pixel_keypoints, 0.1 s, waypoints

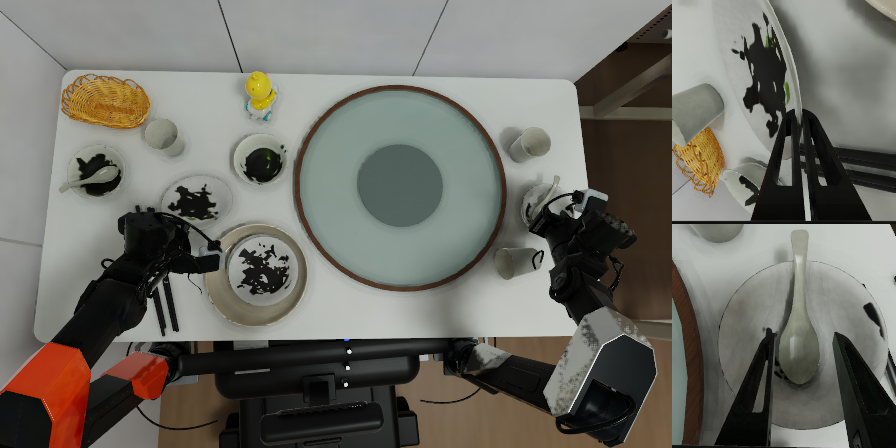R 452 -23 824, 23 -57 79, 94 35 -2, 32. L -299 11 779, 6 -41 91, -18 89 42, 4. Camera 853, 5 -17 -98

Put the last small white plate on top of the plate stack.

R728537501704478501725489501 L340596457365543457365531458
